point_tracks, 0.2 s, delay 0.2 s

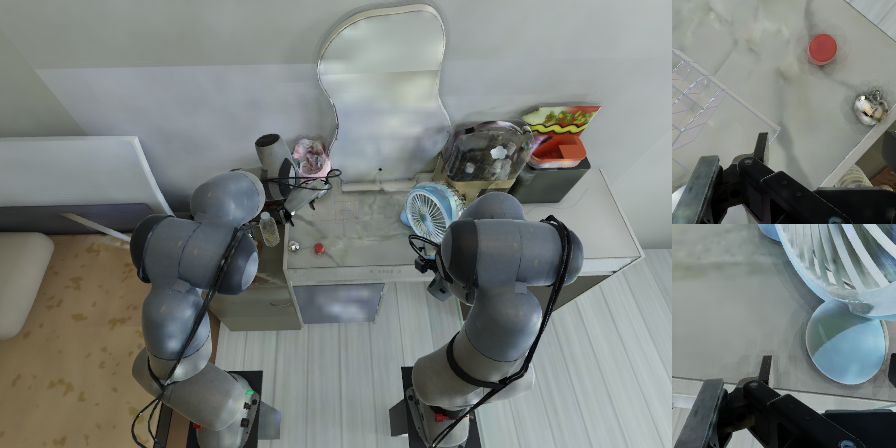R 332 113 1304, -10 -20 97, 99 -14 8, 87. L -113 -23 1271, 21 59 78, -75 61 -26, 87. Camera 1369, -1 -51 -86
0: (444.6, 267.5, 1.187)
1: (416.3, 258.8, 1.300)
2: (446.1, 254.3, 1.308)
10: (292.2, 193.9, 1.177)
11: (290.5, 226.7, 1.257)
12: (314.8, 207.6, 1.285)

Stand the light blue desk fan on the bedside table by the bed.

0: (454.6, 269.3, 1.153)
1: (423.8, 260.8, 1.264)
2: (454.1, 254.8, 1.274)
10: (304.6, 194.9, 1.163)
11: (308.0, 231.0, 1.229)
12: (327.5, 208.1, 1.269)
